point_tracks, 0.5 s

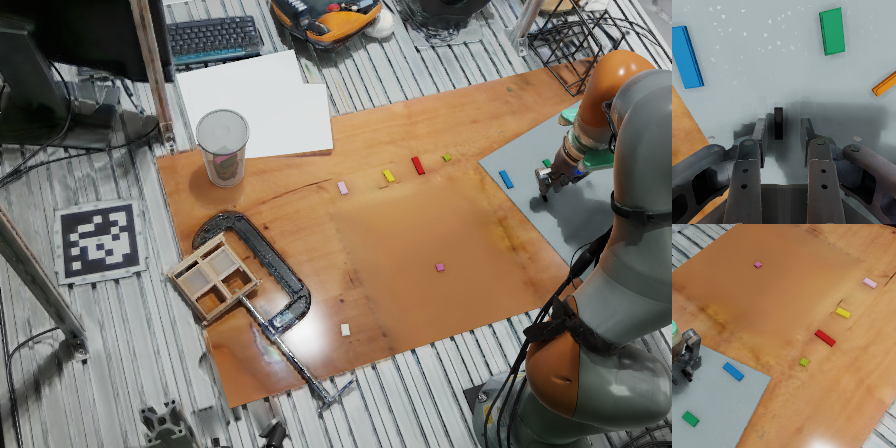R 497 -83 1573, -10 44 89, 97 -16 19, 30. Camera 1345, 10 -45 -89
0: (571.5, 160.9, 1.466)
1: (540.4, 189.7, 1.568)
2: (559.9, 186.5, 1.577)

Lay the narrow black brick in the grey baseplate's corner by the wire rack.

0: (570.7, 162.8, 1.464)
1: (539.7, 191.5, 1.566)
2: (559.3, 188.3, 1.576)
